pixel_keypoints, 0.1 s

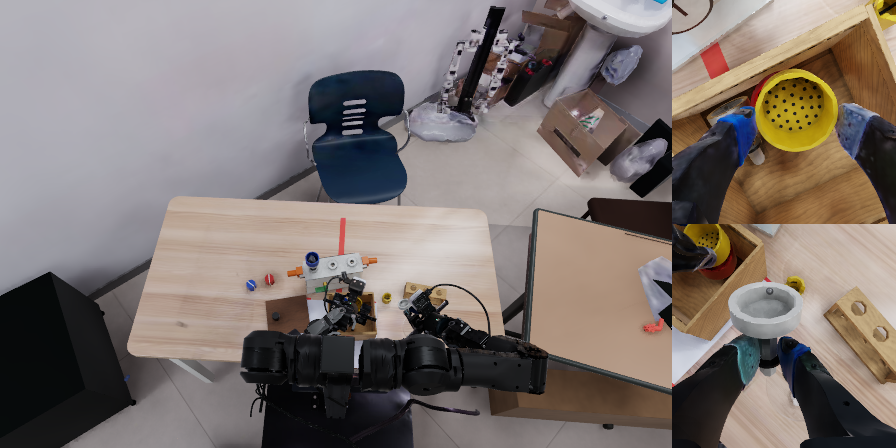R 209 253 1198, -47 -11 87, 76 -56 34, 12. L 57 256 1299, 21 4 98, 92 33 -21, 50. Camera 1324, 1 -50 -86

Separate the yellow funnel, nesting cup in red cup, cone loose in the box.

R599650500569633502574627499 L509637505524630506508620503
